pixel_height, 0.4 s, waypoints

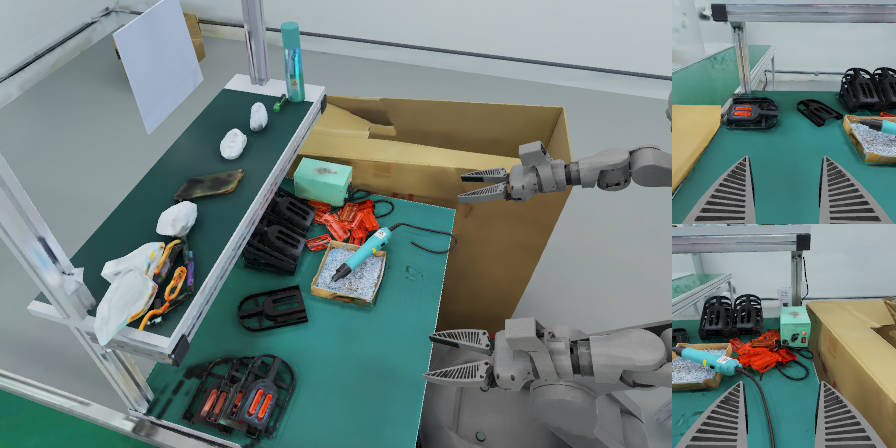R 337 818 926, -87 41 26, 30 3 95, 75. L 188 825 447, -87 42 24, 26 -1 97, 73. Camera 983, 0 72 70, 100 0 0

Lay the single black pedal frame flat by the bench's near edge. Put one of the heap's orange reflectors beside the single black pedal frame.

R420194135500499493502 L364324130496498488499
